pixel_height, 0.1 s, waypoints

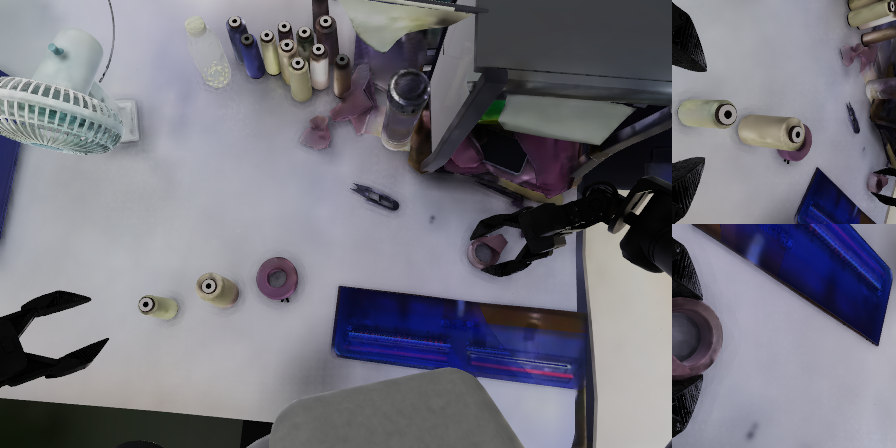R 290 959 185, -64 74 -18, -27 0 96, 60. L -390 798 44, 66 64 39, 51 0 -86, 69. Camera 980, 0 97 25, 100 0 0

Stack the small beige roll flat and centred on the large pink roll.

R482250038501501500458 L097320182500500500501
